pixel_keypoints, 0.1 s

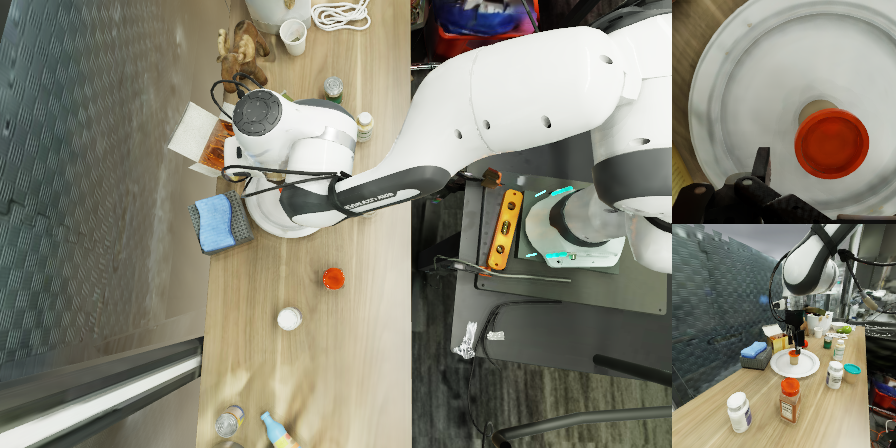R -100 -85 884, 2 18 98, 75 65 -13, 82. Camera 932, -1 -17 -99

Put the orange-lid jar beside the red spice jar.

R447420532437422528473469528
